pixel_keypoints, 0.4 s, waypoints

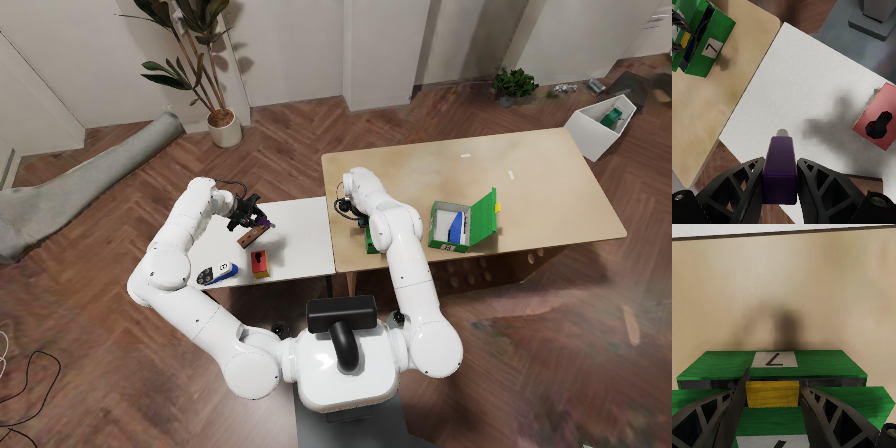R 104 -9 1386, 13 47 87, -5 -88 48, 36. L -257 -13 1246, 44 28 86, -66 75 9, 20. Camera 1316, -2 -48 -88

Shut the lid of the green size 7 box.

R523480524525510524524495520 L404479500425498499428491501
